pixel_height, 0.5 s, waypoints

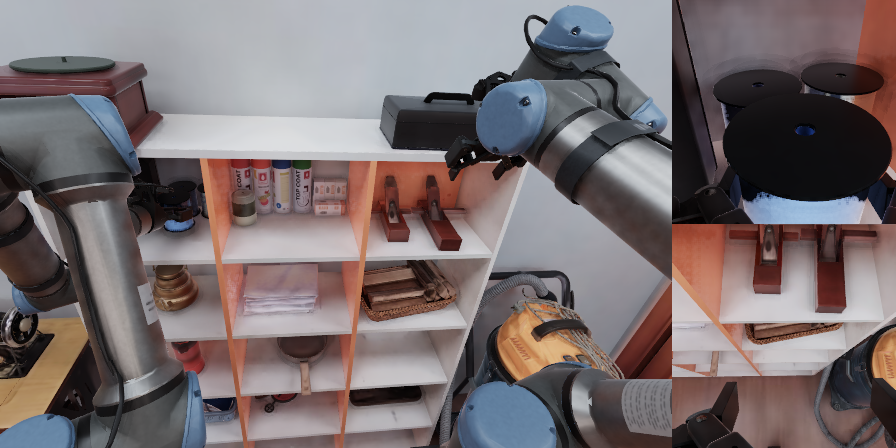R 290 272 654, -4 87 50, 99 -2 12, 88. L -433 518 900, 13 31 94, 99 0 -14, 79. Camera 593, 3 52 85, 100 -6 0

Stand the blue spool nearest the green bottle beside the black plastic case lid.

L171210063500475500459
